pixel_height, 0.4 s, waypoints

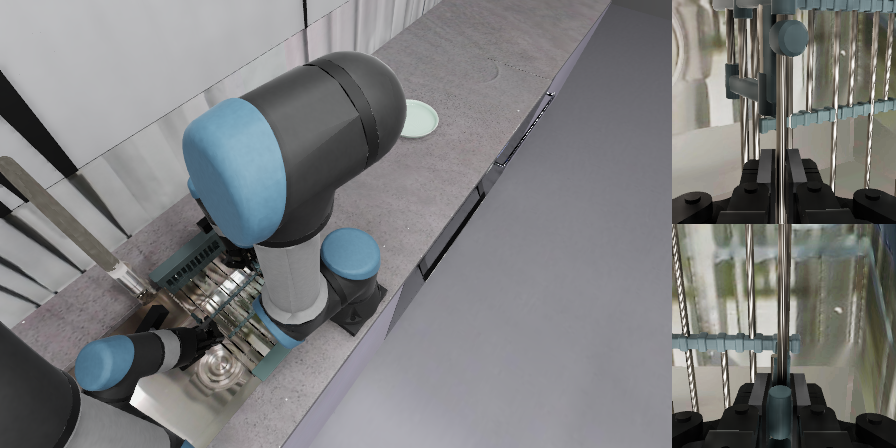R -217 834 446, 15 98 -12, 63 0 77, 9. L -277 831 251, 31 87 39, 55 -50 67, 5. Camera 1077, 0 83 56, 100 0 0

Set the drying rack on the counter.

R249252307505500506491 L210332304504500506495
